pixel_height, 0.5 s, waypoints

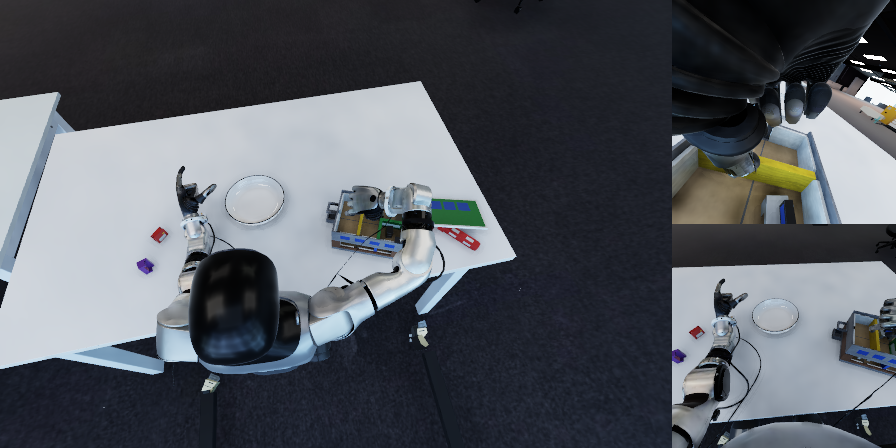R 63 722 446, 3 97 25, 98 2 -20, 27, tips -12 -77 133, -12 -117 132, 0 -81 80, 14 -82 76, 29 -85 72. L -387 713 560, 54 -24 81, -84 -9 54, 88, tips -18 37 135, -21 148 127, 0 80 79, 14 84 74, 31 84 74. Camera 831, 0 87 50, 100 0 0

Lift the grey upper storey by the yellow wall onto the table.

R362215092501501498504t500499500i500501500m500500500 L201179118
